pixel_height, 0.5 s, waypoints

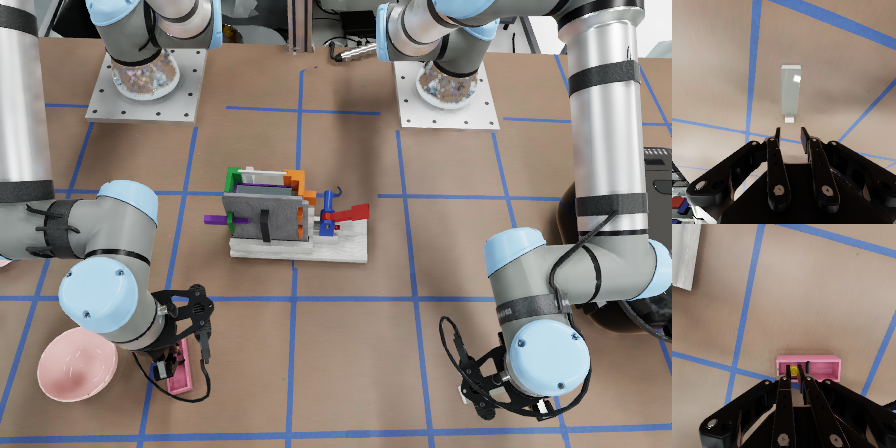R -235 792 167, 0 100 0, 28 0 -96, 14. L 363 753 121, 33 94 9, -28 0 96, 35. Camera 823, 6 88 47, 100 -7 0

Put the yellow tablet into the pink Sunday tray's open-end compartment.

R173348031500500500515 L519376070500500500501
